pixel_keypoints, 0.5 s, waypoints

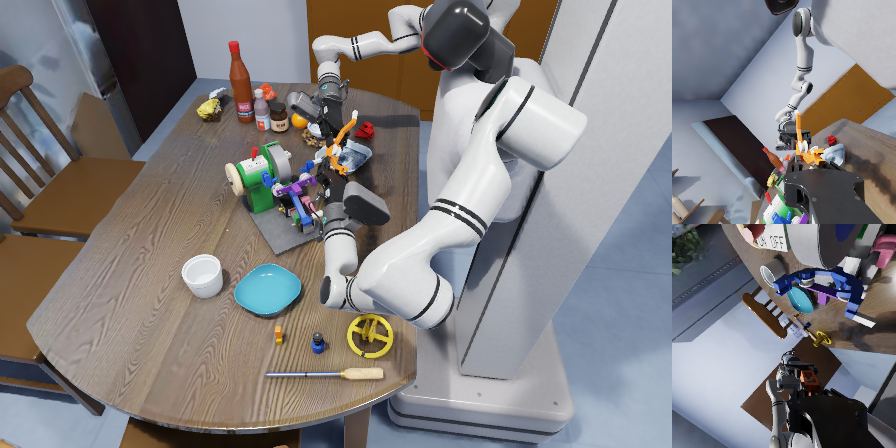R -3 -178 939, 6 82 -56, 72 36 60, 24. L -7 -123 910, -6 -74 67, 73 42 54, 31. Camera 807, -1 -70 -71

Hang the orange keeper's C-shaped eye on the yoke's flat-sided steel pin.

R500305505499355515506361500 L500474500504422498489408502
